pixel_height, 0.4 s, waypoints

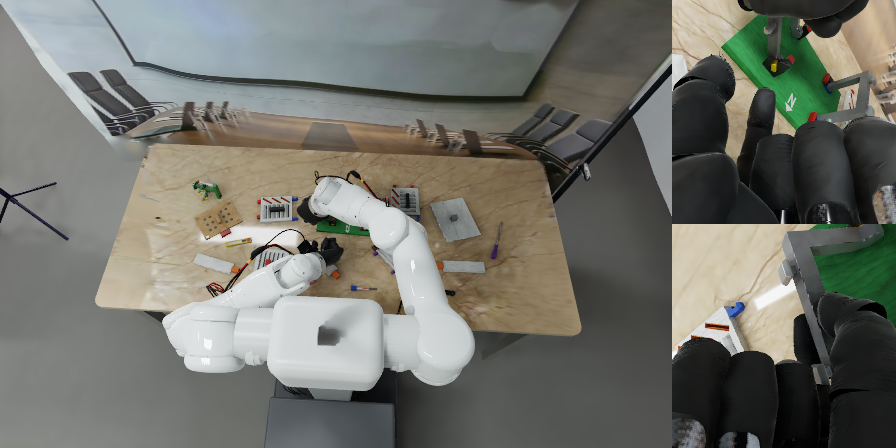R -70 1250 729, 42 80 43, 88 -48 3, 10, tips 15 -134 183, 14 -155 183, -3 -130 114, 11 -124 105, 25 -126 96. L -65 1234 588, -41 54 74, 91 27 31, 24, tips -14 140 200, -13 162 187, -25 138 99, -4 131 97, 12 130 94. Camera 1308, -1 88 47, 100 1 0

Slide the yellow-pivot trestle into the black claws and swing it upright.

R322207064503499517490t500500500i500499500 L321242075500500500502t500500500i500500500
